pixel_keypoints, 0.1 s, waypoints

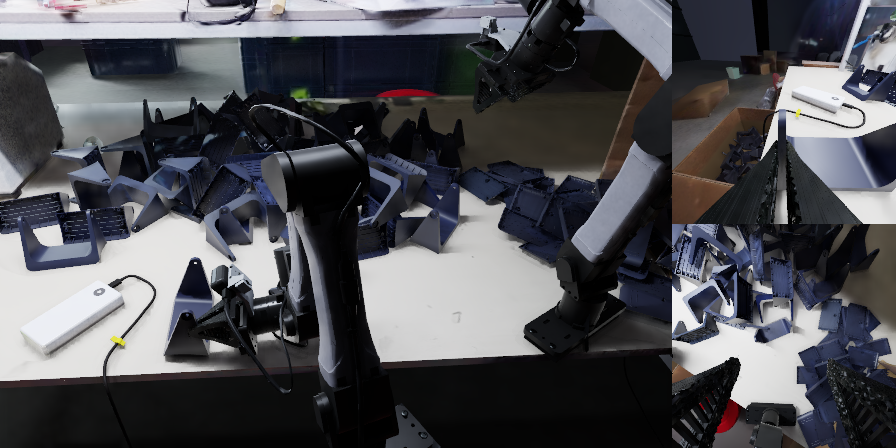R 291 -224 855, -27 52 81, 82 -31 48, 94. L -219 166 742, -98 20 -3, -14 -58 80, 9. Camera 616, 0 -82 -57

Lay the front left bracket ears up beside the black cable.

L438636505368638531362683489
